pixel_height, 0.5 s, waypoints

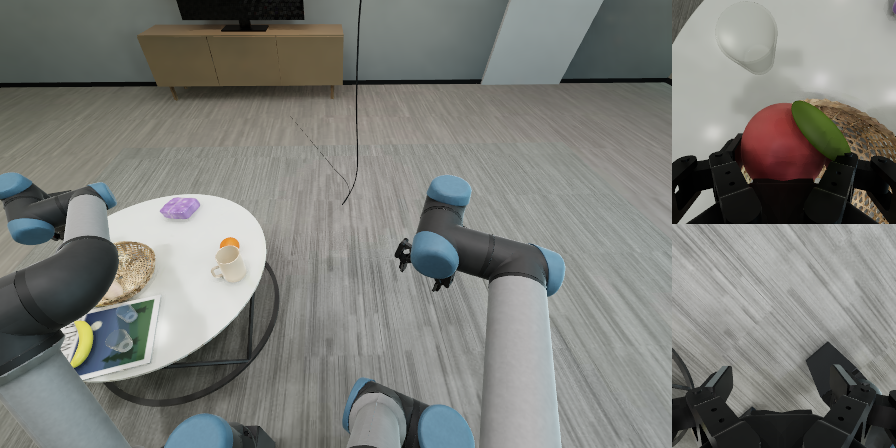R 216 630 419, 1 100 -1, 76 -1 -65, 85. L -847 740 647, -6 97 23, 96 -1 29, 64. Camera 881, 0 72 70, 100 0 0

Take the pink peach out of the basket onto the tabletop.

R419278252 L069250083500479500460
